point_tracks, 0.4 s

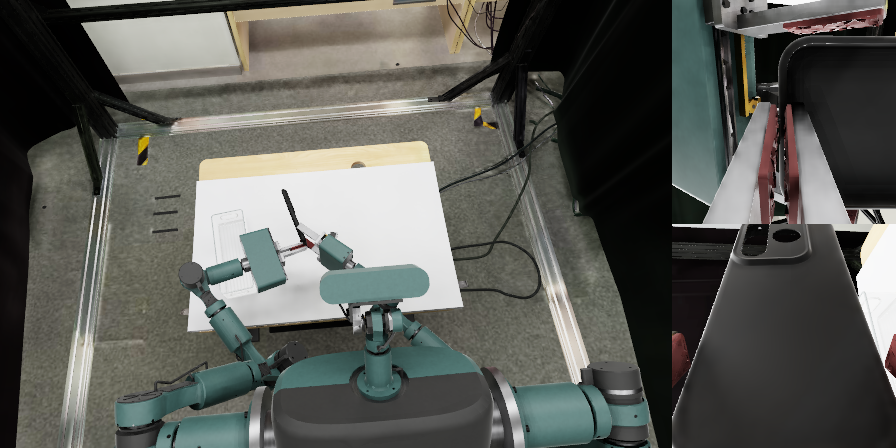R -85 29 1168, -80 -55 24, 1 39 92, 86. L -92 61 1156, 91 -28 29, -38 -85 36, 2. Camera 1288, -2 -39 -92
0: (340.2, 260.8, 1.139)
1: (302.5, 227.5, 1.119)
2: (305.4, 242.0, 1.216)
10: (257.1, 261.4, 1.121)
11: (299.6, 243.6, 1.160)
12: (302.6, 250.9, 1.152)

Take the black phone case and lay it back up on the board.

0: (339.4, 260.4, 1.139)
1: (302.3, 230.0, 1.138)
2: (304.1, 239.0, 1.198)
10: (257.2, 261.4, 1.121)
11: (299.8, 244.0, 1.160)
12: (302.5, 250.6, 1.153)
